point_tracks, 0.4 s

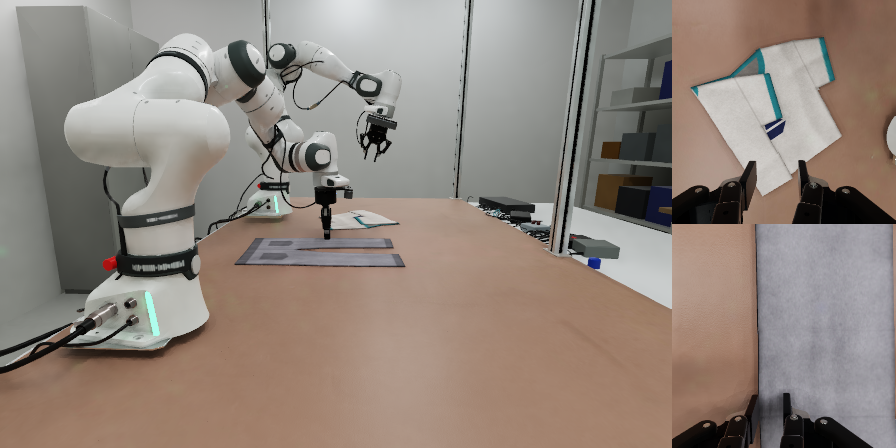R -31 40 1339, 3 98 20, -2 20 -98, 25. L 145 -279 1606, -26 94 21, -97 -26 -4, 39. Camera 340, 0 -98 -21
0: (325.9, 201.7, 1.316)
1: (327.4, 233.9, 1.361)
2: (326.9, 236.8, 1.317)
10: (378.2, 130.2, 1.580)
11: (363.4, 156.5, 1.605)
12: (376.9, 160.2, 1.607)

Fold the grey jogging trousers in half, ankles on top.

0: (325.7, 202.5, 1.316)
1: (326.9, 235.5, 1.349)
2: (326.6, 236.8, 1.330)
